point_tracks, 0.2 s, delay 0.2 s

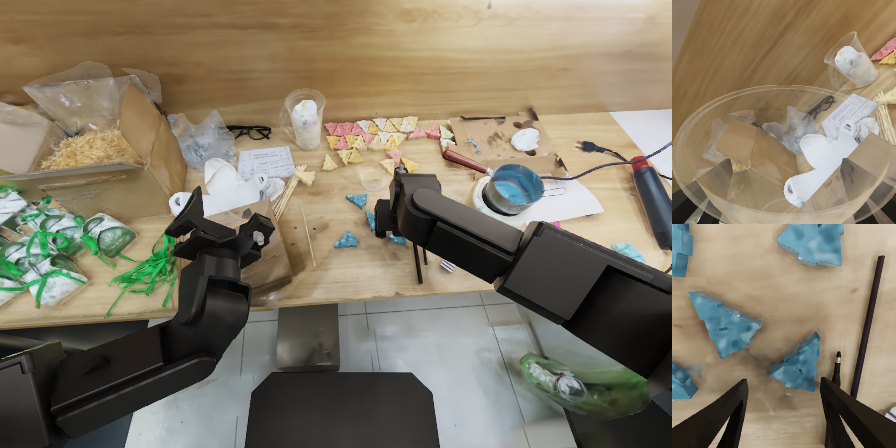R 128 22 643, -1 45 89, 100 2 0, 57. L -178 -29 470, -14 -83 54, 63 34 69, 85. Base. Camera 594, 1 -51 -86
0: (408.2, 206.3, 0.536)
1: (377.8, 233.8, 0.643)
2: (413.4, 234.6, 0.643)
10: (217.8, 275.9, 0.405)
11: (250.8, 217.5, 0.507)
12: (190.9, 191.7, 0.434)
base: (0.000, 0.000, 0.000)

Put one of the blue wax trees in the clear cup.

0: (407.8, 211.2, 0.551)
1: (378.3, 237.5, 0.659)
2: (412.8, 238.5, 0.658)
10: (218.1, 275.9, 0.406)
11: (249.7, 216.9, 0.505)
12: (193.1, 192.5, 0.436)
